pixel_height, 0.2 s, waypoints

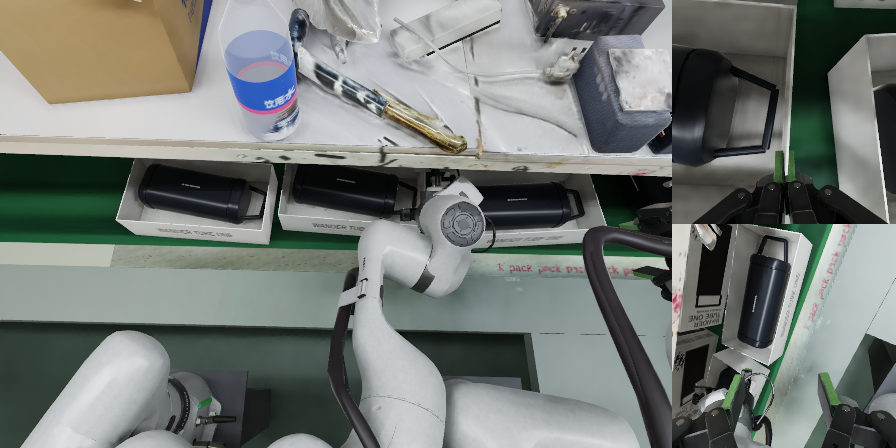R 450 563 184, 1 90 43, 32 40 -86, 68. L 208 868 373, 4 90 44, 100 -5 1, 4. Camera 945, 0 93 37, 100 0 0

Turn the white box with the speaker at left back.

R637248382500500500499 L424213080500501500496
